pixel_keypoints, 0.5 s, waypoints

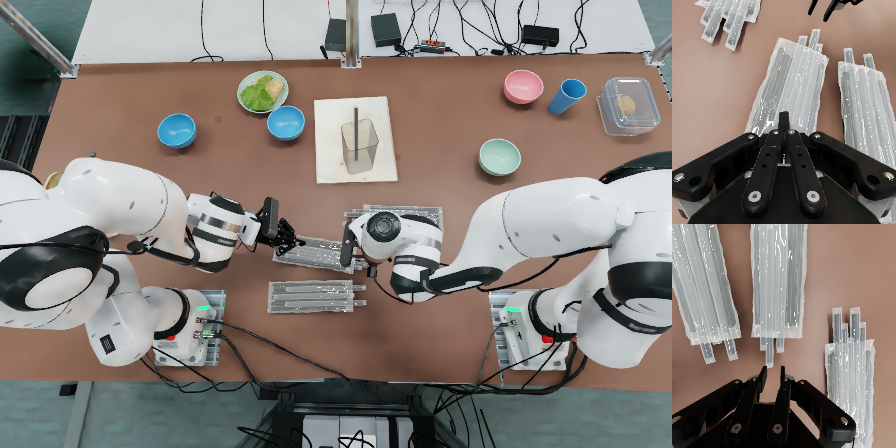R 113 111 1003, 4 30 95, 16 -95 29, 26. L -109 60 1013, 78 30 55, 7 83 -55, 0. Camera 1051, -3 -31 -95

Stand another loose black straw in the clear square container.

R535550542531573536533552536 L430518516463541514463529520
